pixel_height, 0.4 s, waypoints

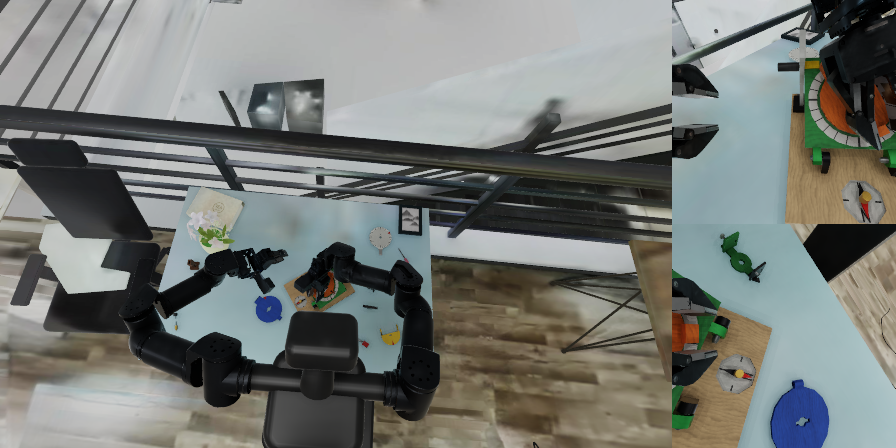R -65 1327 208, -19 83 -52, -77 21 60, 33. L -198 1261 361, 60 71 37, -61 70 -36, 26. Camera 1427, 2 93 37, 100 -2 0

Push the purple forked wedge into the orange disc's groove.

R316291134499503503501 L282256166500500500502
